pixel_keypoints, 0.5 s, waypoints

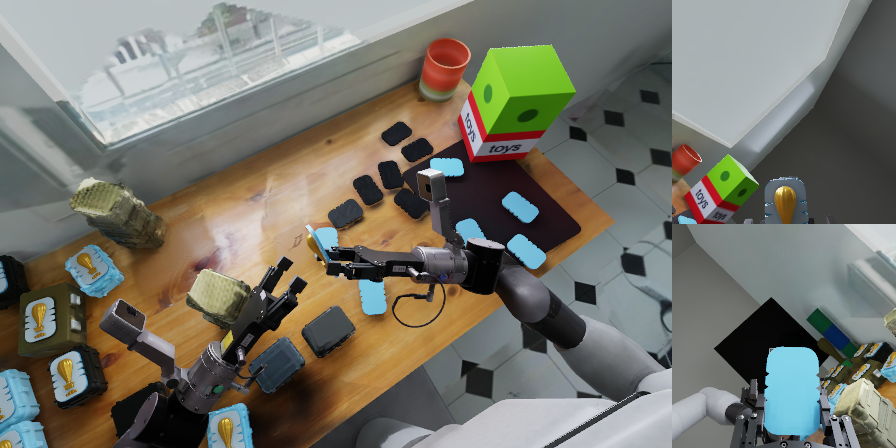R -4 53 524, -95 -7 -31, -29 -25 93, 49. L -65 71 504, 61 -79 1, 34 25 -91, 70. Camera 772, 1 -43 -90

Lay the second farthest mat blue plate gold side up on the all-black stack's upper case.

R565561497496566510487548473 L403678502462594493447556502
